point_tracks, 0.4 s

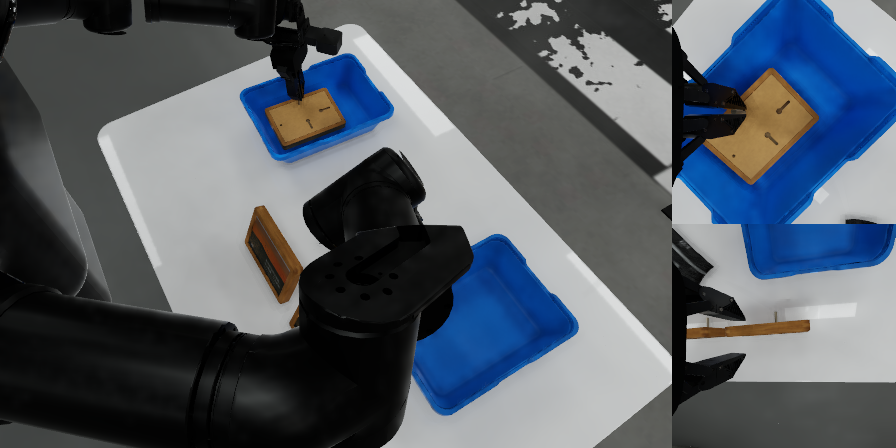R -11 137 803, -35 60 72, -83 16 -54, 49. L -93 -314 1177, 8 52 85, -33 82 -47, 7. Camera 934, -1 -50 -87
0: (357.0, 267.1, 0.717)
1: (346.4, 300.3, 0.821)
2: (312.3, 310.6, 0.784)
10: (290.4, 56.9, 1.075)
11: (296.1, 100.6, 1.171)
12: (300.1, 93.2, 1.183)

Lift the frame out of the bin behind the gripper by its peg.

0: (372.7, 269.5, 0.711)
1: (346.1, 291.0, 0.820)
2: (311.9, 292.3, 0.780)
10: (285.0, 31.9, 1.007)
11: (293.1, 79.1, 1.105)
12: (295.9, 73.2, 1.114)
